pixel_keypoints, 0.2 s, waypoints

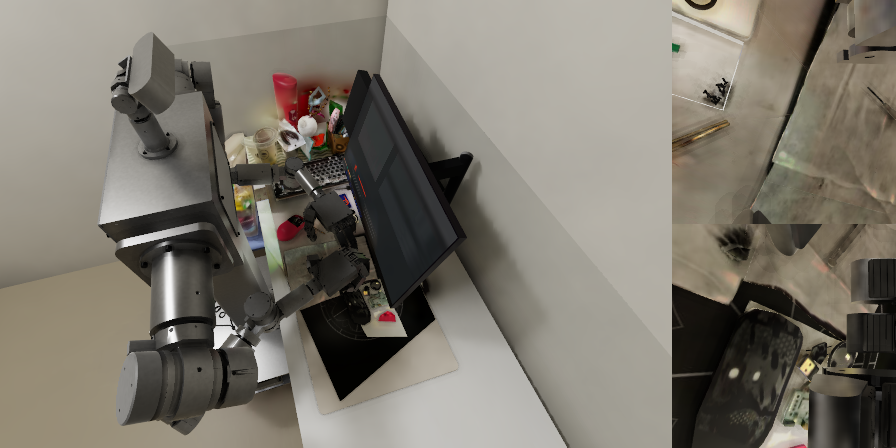R 33 160 1018, 21 44 87, -96 24 11, 29, tips -62 -71 134, -65 -106 130, -41 -123 128, -6 -90 64. L -21 61 1089, -25 68 69, 87 47 -14, 98, tips -60 61 142, -81 169 130, -61 197 127, -11 105 33. Camera 973, 0 -57 -82

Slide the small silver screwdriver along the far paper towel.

R503557500519573500502580501t500499500i500501500m500501500r500500500 L503491498511542497478514500t500500500i500499500m500500500r500500500
